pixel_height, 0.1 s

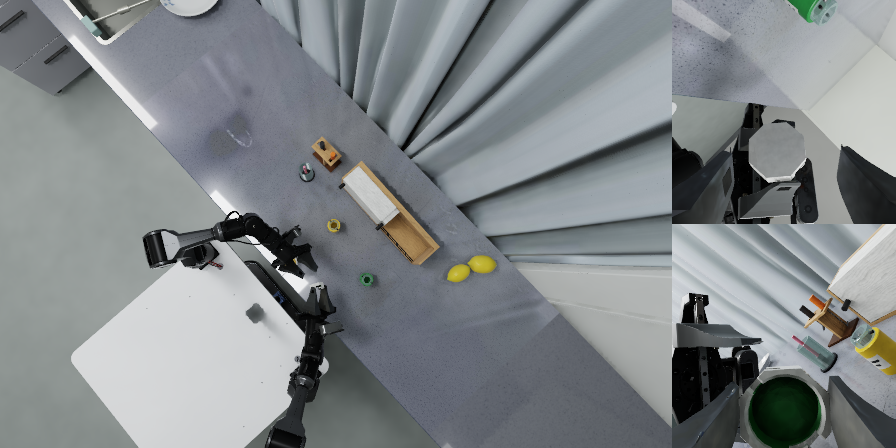R -55 1139 -94, 9 -12 99, 65 76 3, 43. L -89 1126 -32, 67 44 -60, 70 -65 31, 59. Camera 1299, 0 100 10, 100 0 0

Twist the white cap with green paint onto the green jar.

R318290160500500500457 L306274174494505502501
